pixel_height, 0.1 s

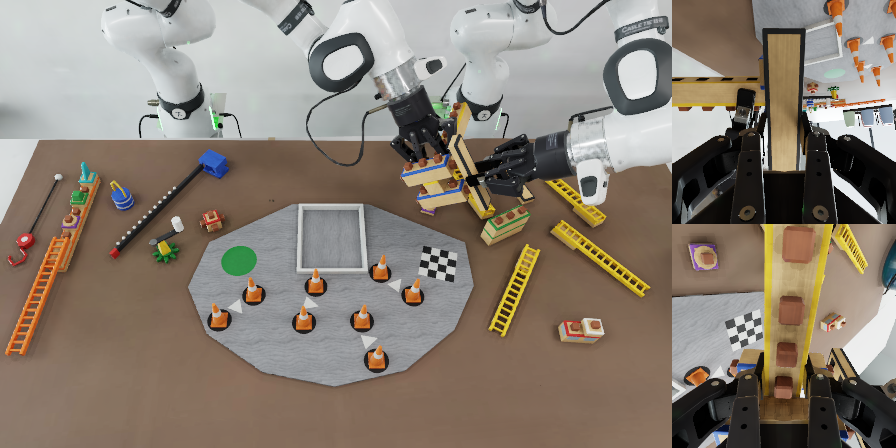R 225 692 645, 49 75 -44, 76 -62 -21, 33. L 271 635 581, -74 62 26, -36 -4 -93, 31. Camera 890, 3 81 59, 100 -3 0

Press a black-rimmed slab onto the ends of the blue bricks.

R439169198500500500467 L475174256499499501469
